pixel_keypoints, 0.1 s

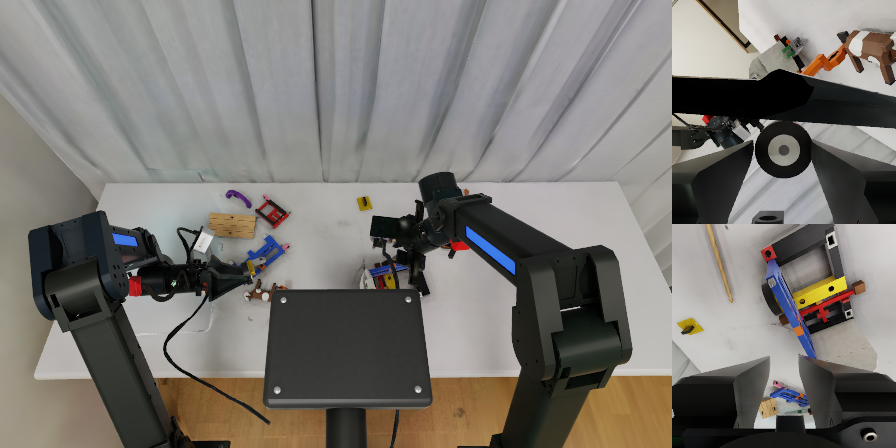R 127 59 808, -37 32 87, -18 90 -41, 26. L -187 104 786, 97 -3 25, -25 -21 95, 48. Camera 852, 0 -52 -85

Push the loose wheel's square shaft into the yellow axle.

R594519502562536499564563504 L346584499408575473409580525
